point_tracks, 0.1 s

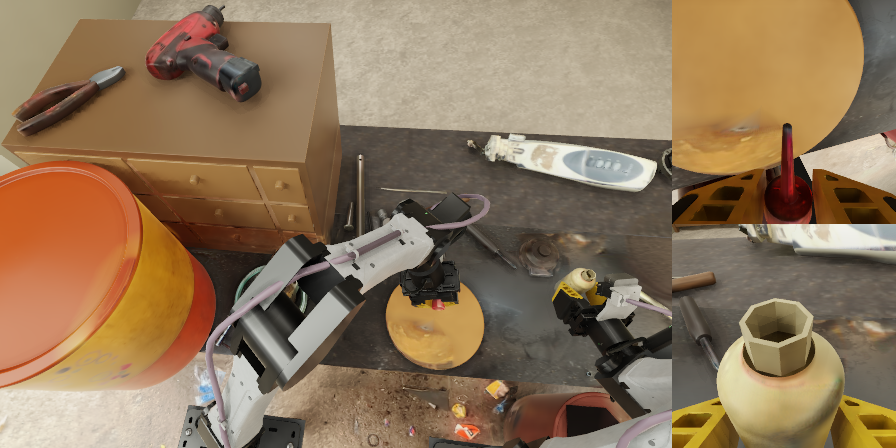R 465 123 726, -9 -67 74, 100 -7 6, 41. L 193 145 709, 38 63 67, 91 -16 -37, 23. Camera 811, -7 -44 -89
0: (615.3, 342.8, 0.638)
1: (560.3, 288.4, 0.725)
2: (590.6, 285.9, 0.728)
10: (423.7, 265.6, 0.628)
11: (449.6, 299.8, 0.701)
12: (426.5, 301.7, 0.717)

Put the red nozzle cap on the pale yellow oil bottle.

0: (604.7, 337.7, 0.624)
1: (545.0, 285.9, 0.707)
2: (569.7, 278.4, 0.711)
10: (410.6, 266.4, 0.615)
11: (447.5, 298.2, 0.679)
12: (431.1, 296.8, 0.699)
